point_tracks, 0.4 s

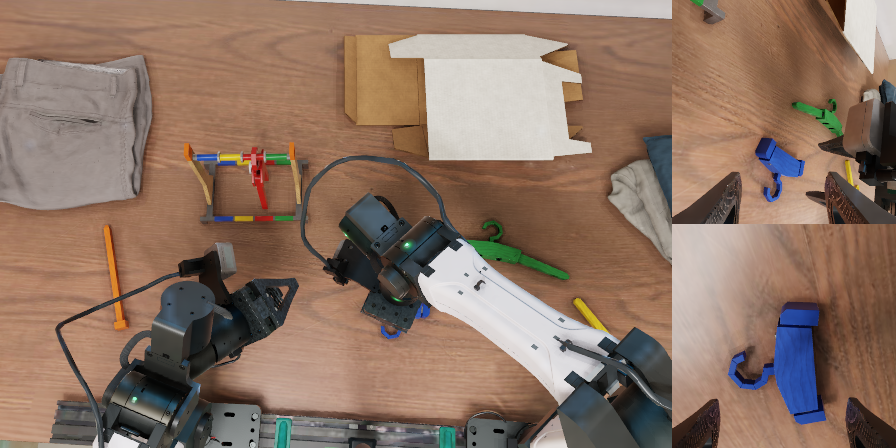R 81 107 842, -4 31 95, 41 -86 30, 59. L -74 92 789, 62 -38 69, 59 -35 -73, 40. Camera 921, 0 -30 -96
0: (403.9, 278.7, 0.728)
1: (381.0, 321.5, 0.830)
2: (401.5, 273.1, 0.854)
10: (215.0, 335.9, 0.706)
11: (293.9, 285.1, 0.767)
12: (270.9, 297.0, 0.811)

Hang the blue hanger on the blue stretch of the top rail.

0: (406.3, 280.0, 0.733)
1: (387.4, 322.6, 0.836)
2: (408.2, 273.4, 0.858)
10: (213.4, 335.2, 0.709)
11: (289.9, 282.7, 0.773)
12: (265.9, 295.6, 0.816)
